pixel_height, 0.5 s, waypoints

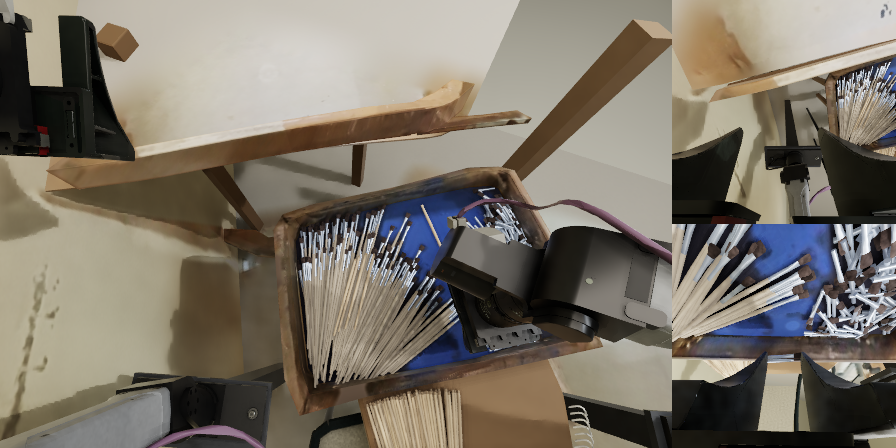R 197 508 6, 0 100 -4, 98 1 18, 38. L -257 258 180, 4 88 48, 100 0 -8, 87. Camera 577, -3 94 34, 100 3 0

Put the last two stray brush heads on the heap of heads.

R507276100505499503493 L079144320500500500500
